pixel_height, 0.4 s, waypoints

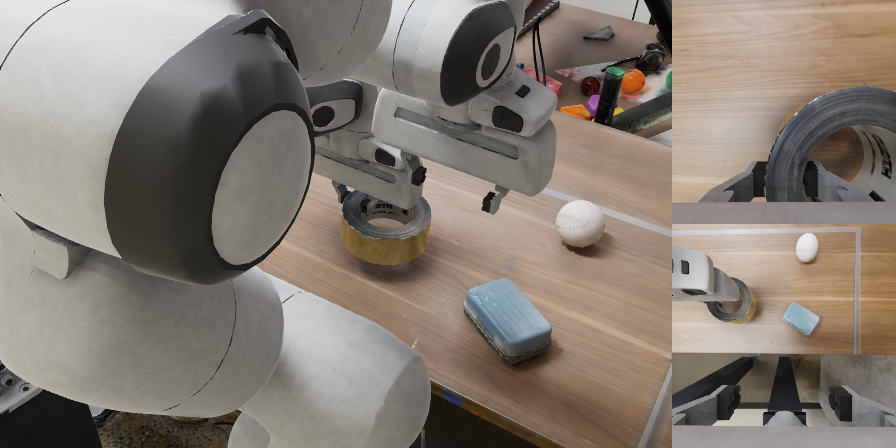R 131 529 690, -1 100 -2, 84 0 -55, 78. L 31 748 942, -3 100 0, 85 3 -53, 28. Camera 829, 0 64 76, 100 0 0

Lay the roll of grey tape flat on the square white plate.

L356196090499502497472
